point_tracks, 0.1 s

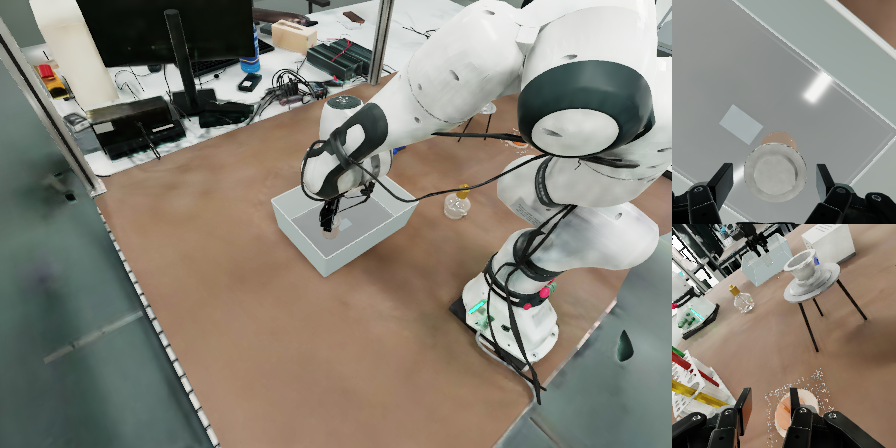R 735 -458 1312, -65 75 -9, -44 -28 85, 37. L -13 -13 963, -7 65 76, -23 73 -64, 76. Camera 788, 7 -65 -76
0: (555.9, 75.7, 1.323)
1: (543.8, 99.1, 1.288)
2: (529.4, 99.3, 1.337)
10: (334.2, 186.6, 0.872)
11: (326.8, 232.4, 0.932)
12: (335.4, 206.6, 0.994)

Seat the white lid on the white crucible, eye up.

0: (555.9, 75.7, 1.323)
1: (543.8, 99.1, 1.288)
2: (529.4, 99.4, 1.337)
10: (334.0, 186.5, 0.872)
11: (326.9, 231.7, 0.933)
12: (335.1, 207.0, 0.992)
